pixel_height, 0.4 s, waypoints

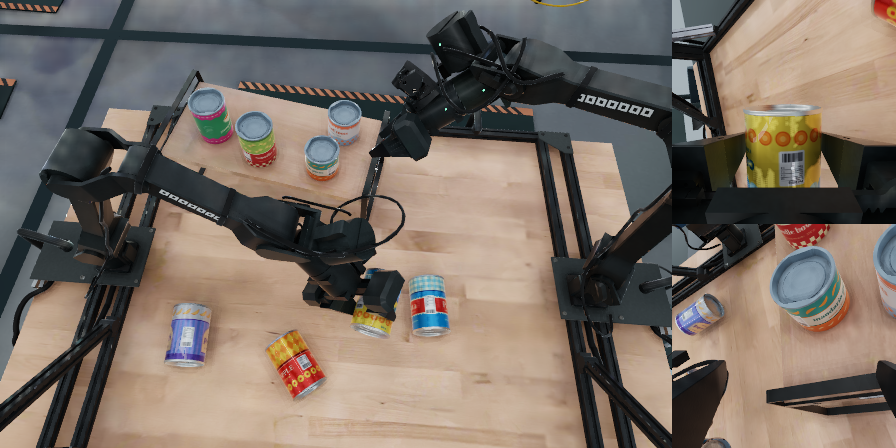R 85 568 435, -76 64 -11, 28 48 83, 79. L 74 696 179, 61 71 -37, -67 70 25, 67. Camera 810, 1 89 45, 100 -2 0

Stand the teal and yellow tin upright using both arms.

R389175230465510502501 L375311128493495482489
